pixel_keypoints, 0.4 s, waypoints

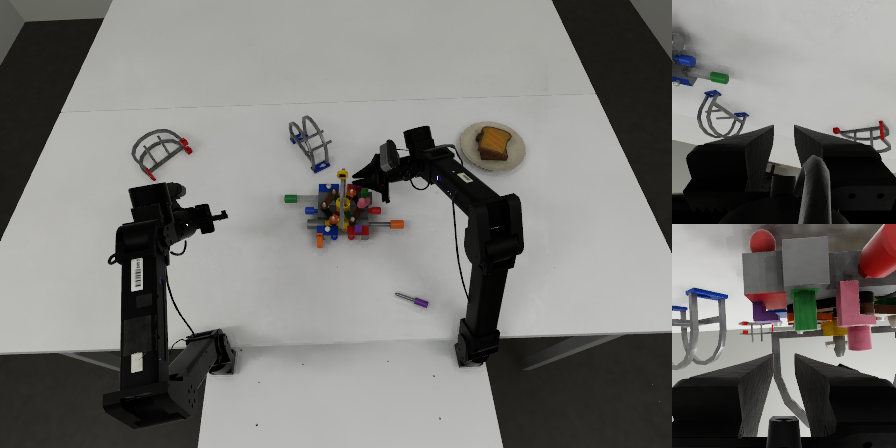R 54 -115 995, -92 17 35, -5 85 -53, 18. L -293 -16 858, 14 -20 97, -97 16 17, 20. Camera 908, -2 -49 -87

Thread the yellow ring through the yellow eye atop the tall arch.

R567412489521418485521433490 L341506500361492501379487499
